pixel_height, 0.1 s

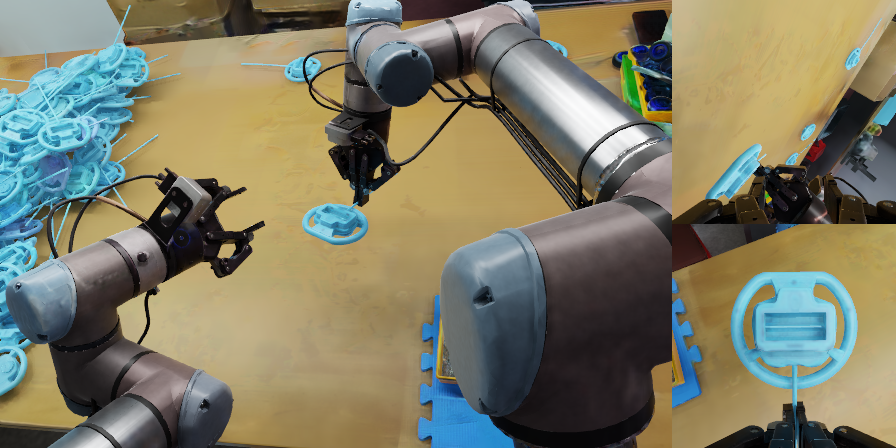R -64 657 582, -19 95 -26, -83 -1 56, 4. L -222 538 477, 50 46 74, -33 -68 65, 52. Camera 839, -13 77 62, 99 16 0

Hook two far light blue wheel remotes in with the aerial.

R365182193497510501496 L277214266528538515500
